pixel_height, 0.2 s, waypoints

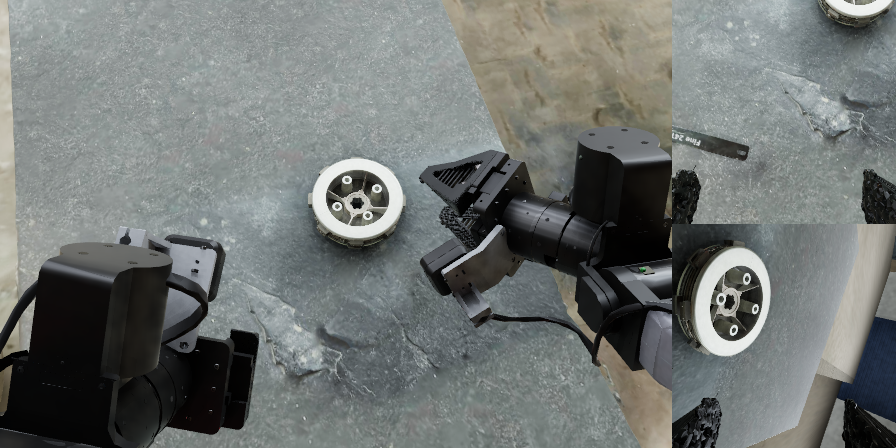R 108 558 289, -66 50 55, -42 -86 28, 62. L -117 499 125, 8 86 50, 99 0 -17, 81. Camera 700, 0 91 42, 100 0 0

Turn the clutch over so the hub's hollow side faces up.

R443212125491501498501 L192341201500500500499
